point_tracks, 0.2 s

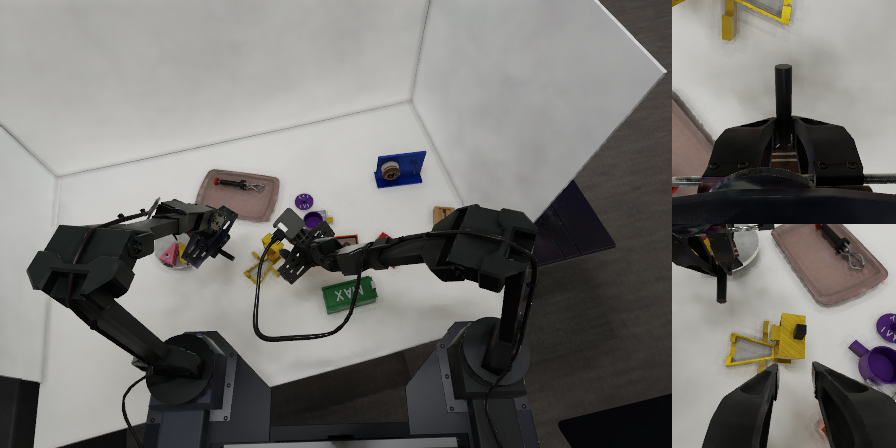R -113 55 905, -59 -8 81, 60 -71 37, 24. L -290 61 948, -13 37 92, -52 76 -39, 10. Camera 942, -1 -47 -88
0: (315.6, 254.8, 0.808)
1: (281.5, 254.4, 0.897)
2: (293.8, 240.7, 0.913)
10: (209.2, 231.6, 0.838)
11: (213.4, 253.9, 0.942)
12: (221.2, 244.3, 0.954)

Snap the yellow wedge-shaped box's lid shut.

0: (311.7, 273.3, 0.833)
1: (278.3, 268.7, 0.921)
2: (290.6, 255.2, 0.936)
10: (210.2, 234.6, 0.836)
11: (215.8, 254.3, 0.943)
12: (221.6, 248.2, 0.950)
